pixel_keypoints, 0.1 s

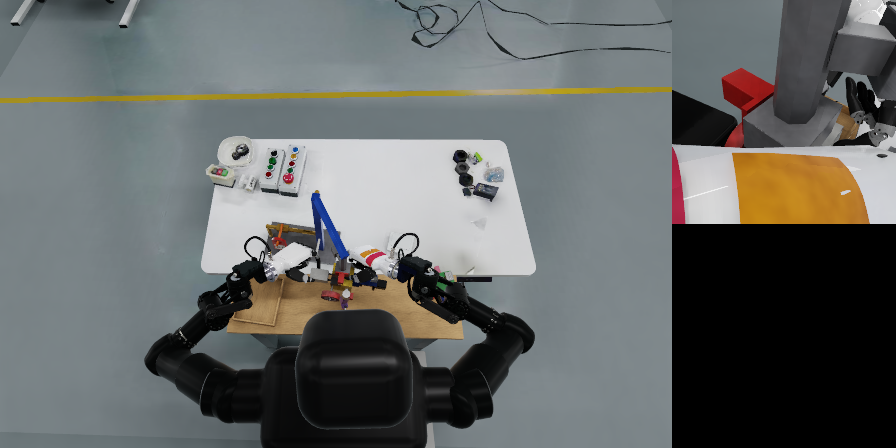R 20 143 1062, -82 52 22, -45 -84 30, 20, tips -70 114 181, -80 164 200, -69 120 144, -87 119 134, -108 124 126. L -62 151 1101, 70 61 37, 38 -76 52, 36, tips -1 138 172, 4 198 183, 17 144 132, 32 153 122, 53 161 116. Camera 1237, -1 -44 -90

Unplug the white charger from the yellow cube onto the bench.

R542542500509578502505568497i500500500 L448538500480564497475581505t500500500
